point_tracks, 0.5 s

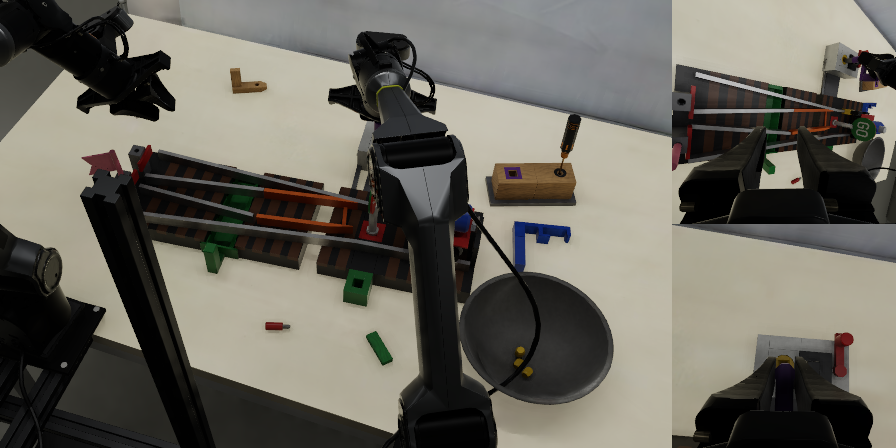R 78 -178 1236, 11 14 98, 98 14 -13, 16. L -254 -170 1103, 56 35 75, 83 -30 -47, 28. Camera 960, 0 -63 -78
0: (380.7, 90.2, 1.117)
1: (373.8, 112.2, 1.238)
2: (395.8, 114.9, 1.233)
10: (92.5, 63.3, 1.013)
11: (171.2, 99.7, 1.092)
12: (147.2, 112.2, 1.114)

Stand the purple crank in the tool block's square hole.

0: (380.7, 87.6, 1.114)
1: (378.3, 109.1, 1.234)
2: (390.6, 110.6, 1.231)
10: (92.6, 63.2, 1.013)
11: (171.2, 99.7, 1.092)
12: (147.1, 112.2, 1.114)
